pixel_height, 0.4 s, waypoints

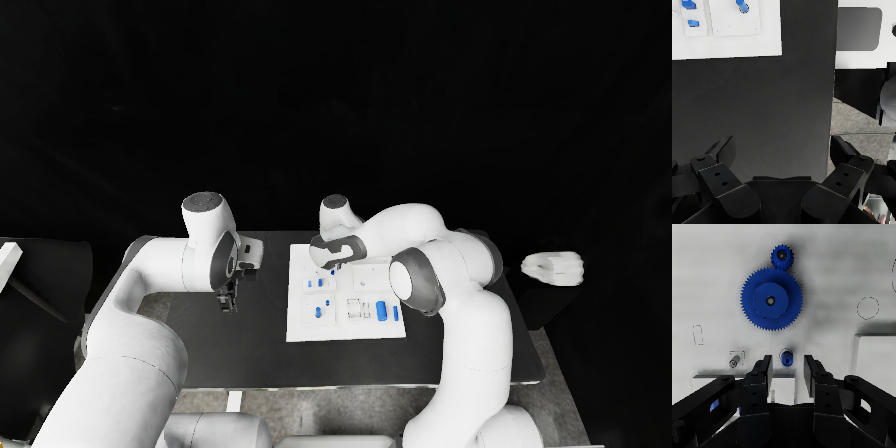R 12 1039 695, 0 100 0, 100 0 4, 29. L -234 786 438, -1 100 -2, 1 -2 -100, 85. Camera 1093, 2 76 65, 100 -2 0

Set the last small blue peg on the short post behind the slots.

R333268042500500500499
